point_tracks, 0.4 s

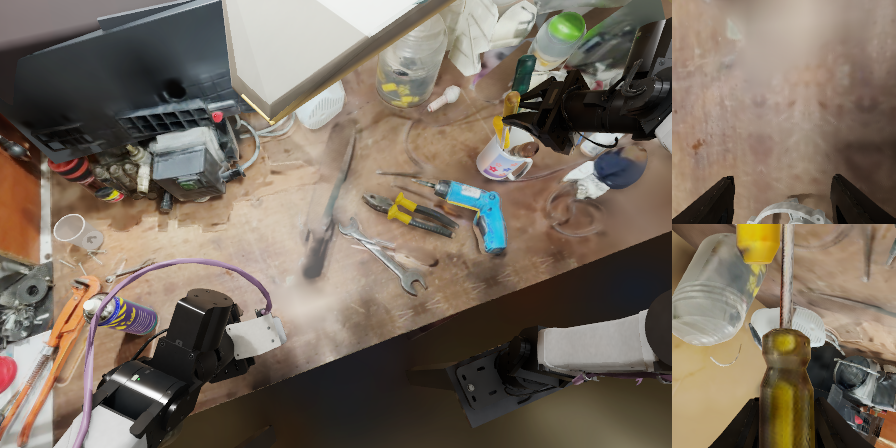R 303 -191 571, -51 -27 82, -41 91 4, 26. L -166 184 593, 13 0 99, 32 95 -4, 48. Camera 700, 0 -41 -91
0: (594.8, 111.3, 0.473)
1: (520.0, 99.3, 0.570)
2: (508.4, 124.4, 0.572)
10: (206.9, 354.6, 0.474)
11: (247.8, 346.6, 0.592)
12: (235.9, 309.6, 0.595)

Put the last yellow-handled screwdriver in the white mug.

0: (582.3, 124.5, 0.515)
1: (514.2, 120.0, 0.618)
2: (509.3, 129.9, 0.618)
10: (206.9, 354.7, 0.474)
11: (247.9, 346.7, 0.592)
12: (235.9, 309.7, 0.594)
